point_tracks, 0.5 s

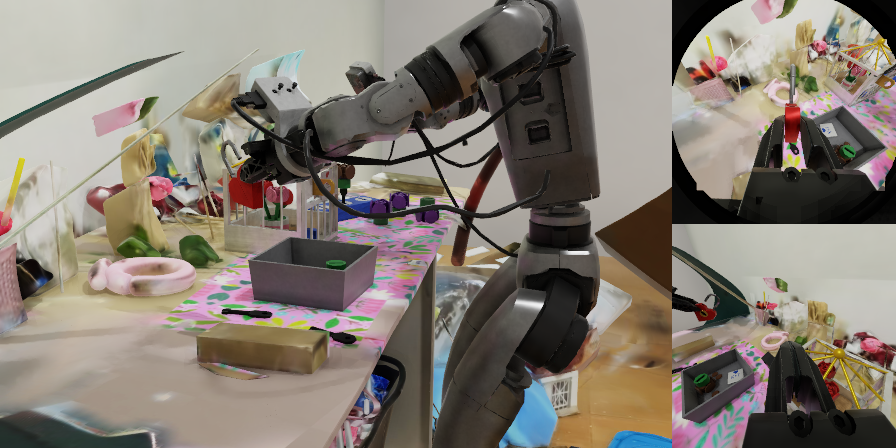R -28 -150 1286, -89 15 -44, -46 -21 86, 0. L -97 -58 987, -61 25 75, 74 -16 65, 16. Camera 368, 0 -97 -24
0: (384.9, 118.7, 1.339)
1: (320.3, 126.8, 1.277)
2: (314.5, 125.3, 1.294)
10: (313.6, 141.5, 0.897)
11: (265.4, 172.5, 0.999)
12: (240.7, 176.2, 0.975)

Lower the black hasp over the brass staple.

0: (408.7, 136.5, 1.330)
1: (345.5, 147.1, 1.268)
2: (339.2, 145.3, 1.285)
10: (313.7, 141.6, 0.897)
11: (260.1, 173.3, 0.993)
12: (246.4, 175.4, 0.980)
